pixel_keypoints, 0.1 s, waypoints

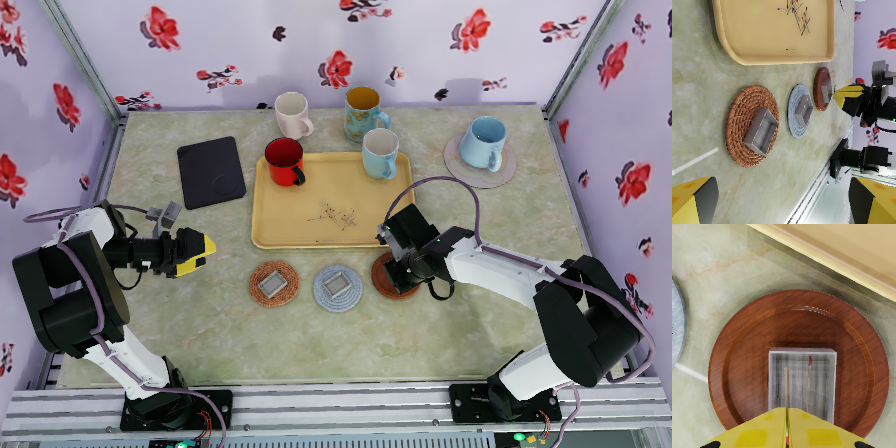R 132 103 993, -18 24 95, 87 -42 27, 1. L -257 60 936, 85 6 52, 49 -40 -77, 67. Camera 955, 0 -51 -86

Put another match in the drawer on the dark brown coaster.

R585561503561574505567569503 L304545501376534497363558503
